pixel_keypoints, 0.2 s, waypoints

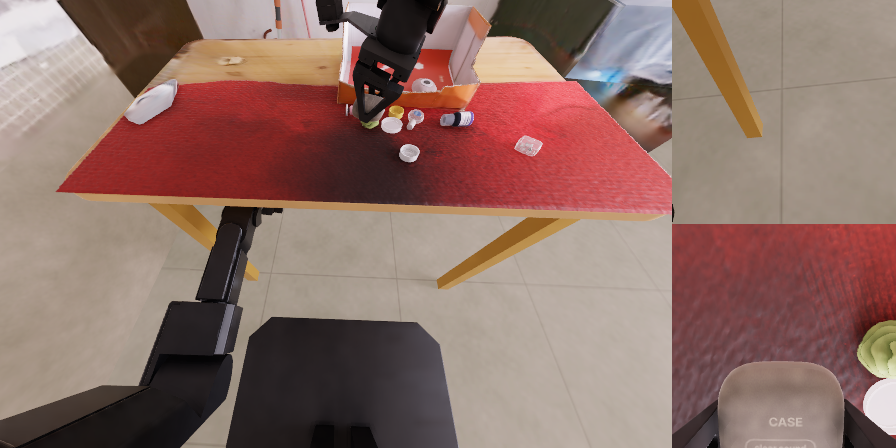R 55 -191 343, -22 41 89, 36 -81 46, 49. L -220 -101 633, -3 -50 87, 99 12 10, 99. Base. Camera 286, 0 -50 -86

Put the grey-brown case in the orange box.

R597155480543320502556292482 B500500500
